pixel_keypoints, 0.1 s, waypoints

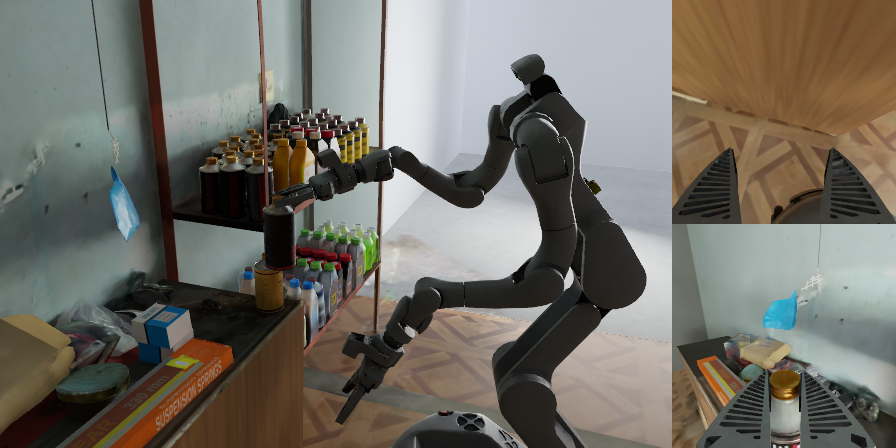R -167 -67 1776, -90 33 -28, -39 -31 87, 40. L 20 484 1674, -50 78 37, 14 -35 92, 119. Base. Camera 706, 0 -94 -34

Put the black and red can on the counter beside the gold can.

R478448502441468512439466492 L530723500510746500504794500
